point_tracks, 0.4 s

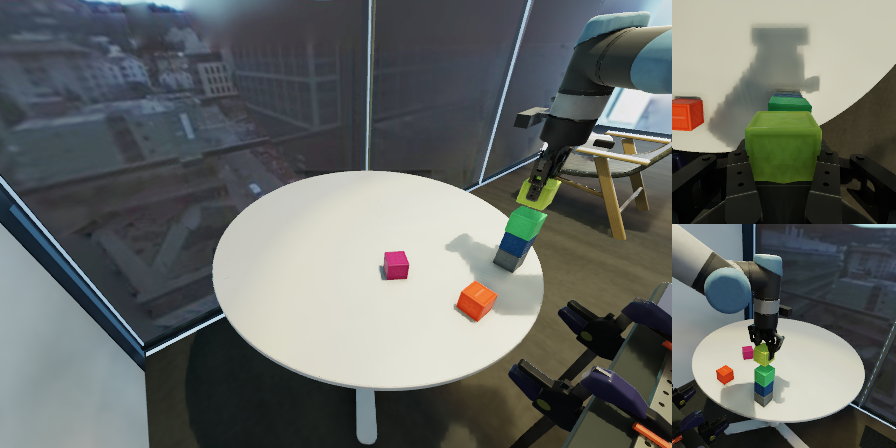R 454 -77 566, 4 82 56, 79 -37 49, 42. Camera 505, -4 -82 -57
0: (564.0, 134.7, 0.499)
1: (533.1, 194.0, 0.551)
2: (544.2, 185.5, 0.581)

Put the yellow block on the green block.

0: (565.6, 136.4, 0.501)
1: (538.1, 192.3, 0.564)
2: (542.6, 189.4, 0.574)
